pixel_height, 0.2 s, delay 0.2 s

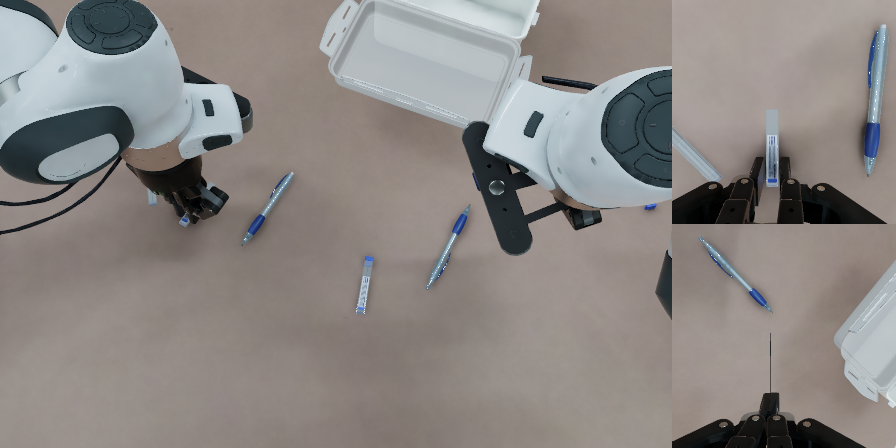R 243 639 370, 12 89 44, -33 -38 86, 1. L -180 783 392, 0 100 1, 87 0 -50, 17. Camera 799, 1 90 43, 100 -1 0

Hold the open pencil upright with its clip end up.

R552171159500500500499 L210199069500500500511
